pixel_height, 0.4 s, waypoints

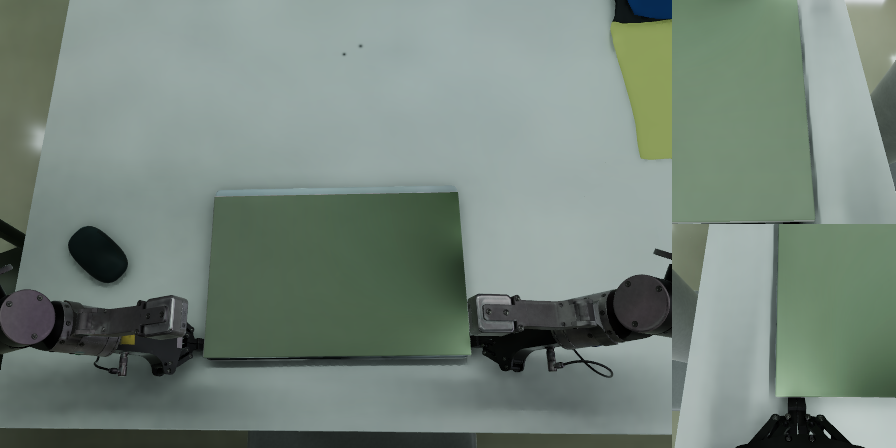R 158 842 130, -60 80 -1, -1 0 100, 0. L -221 853 129, 61 80 1, 3 -1 -100, 0. Camera 864, -4 94 34, 100 4 0

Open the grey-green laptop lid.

R475339034501499502500 L205344014501501498500
